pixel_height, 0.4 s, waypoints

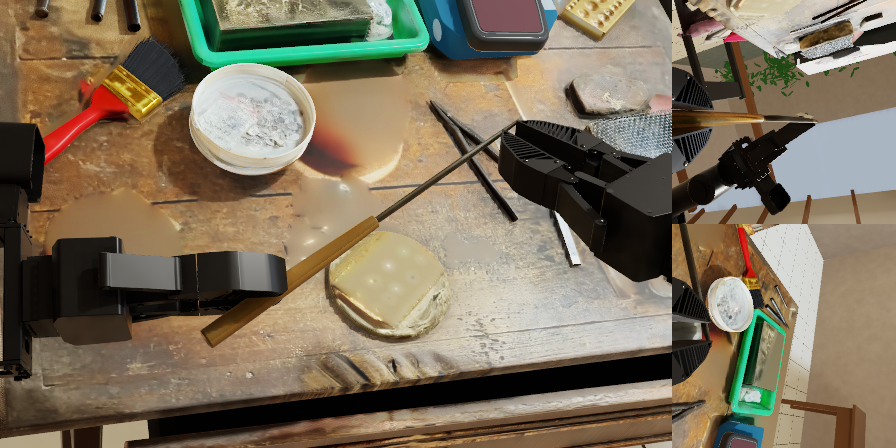R 252 538 479, -59 38 71, 78 4 62, 14. L 73 593 373, 98 -12 13, -8 -96 -27, 14. Camera 730, 16 80 58, 98 -20 0

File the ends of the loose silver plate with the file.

R521147192500500500494 L257276137500499500486
